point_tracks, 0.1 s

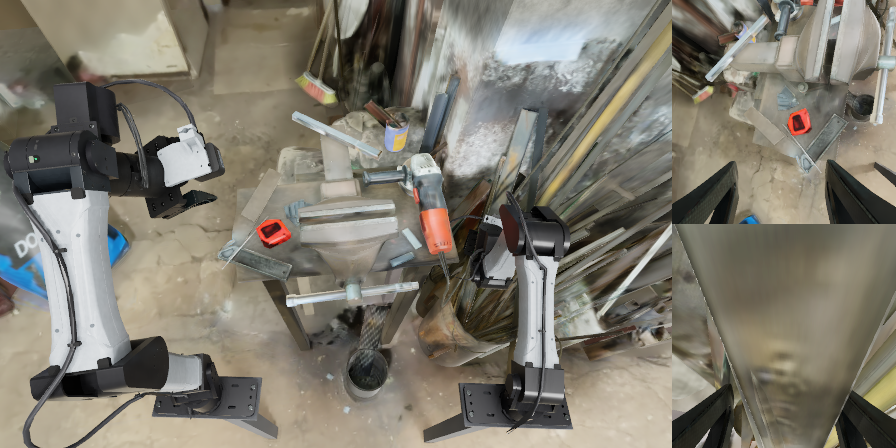R 445 38 1201, 36 -37 86, 92 27 -27, 63. L -210 -68 646, 48 -3 88, 32 94 -14, 56. Camera 892, -1 -52 -86
0: (484.8, 254.3, 1.098)
1: (472.4, 232.9, 1.212)
2: (501.4, 240.8, 1.190)
10: (134.2, 175.7, 0.540)
11: (210.0, 203.4, 0.640)
12: (196.8, 159.1, 0.651)

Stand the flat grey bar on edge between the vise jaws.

0: (484.6, 259.6, 1.108)
1: (478.0, 241.8, 1.220)
2: (493.0, 245.7, 1.209)
10: (134.3, 175.7, 0.540)
11: (210.1, 203.3, 0.640)
12: (196.9, 159.2, 0.651)
